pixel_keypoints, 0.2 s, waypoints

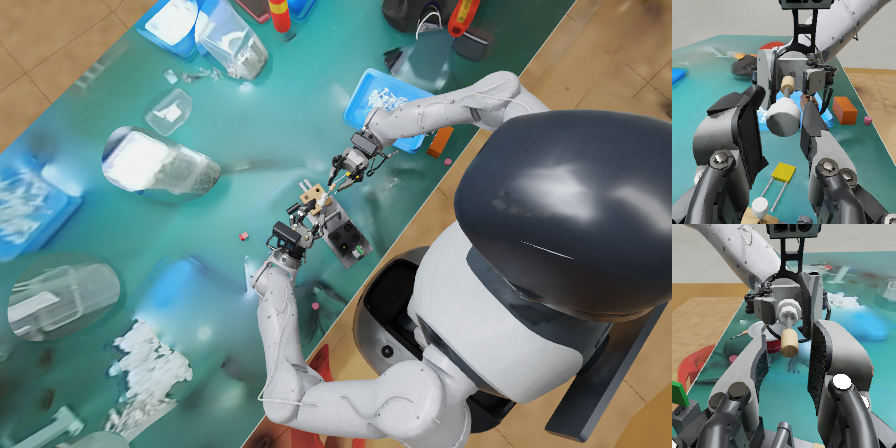R -4 -102 971, -58 73 -36, -81 -58 12, 27. L -43 -48 962, 50 -86 -9, 85 51 -12, 21. Camera 1179, 1 -20 -98

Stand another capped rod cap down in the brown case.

R523397498502445500495439496 L461531499488477500479469499
